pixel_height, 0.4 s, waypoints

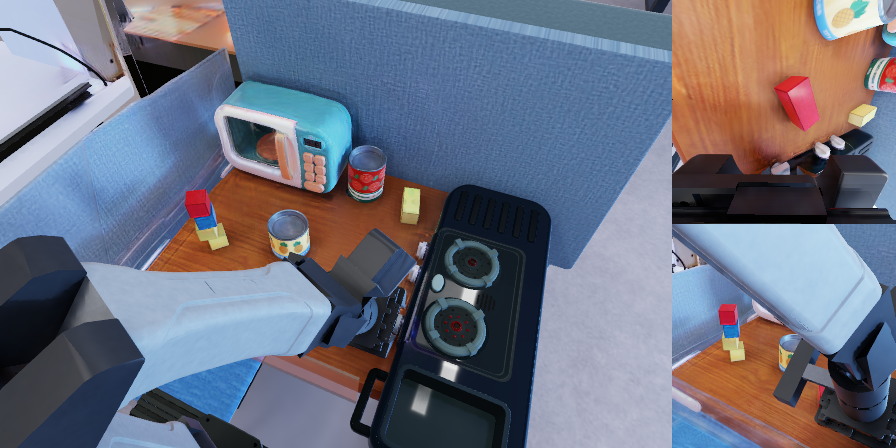R 86 565 269, 23 87 44, 31 -50 81, 42. Camera 592, 0 79 62, 100 0 0

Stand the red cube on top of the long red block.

R383310041503500499506
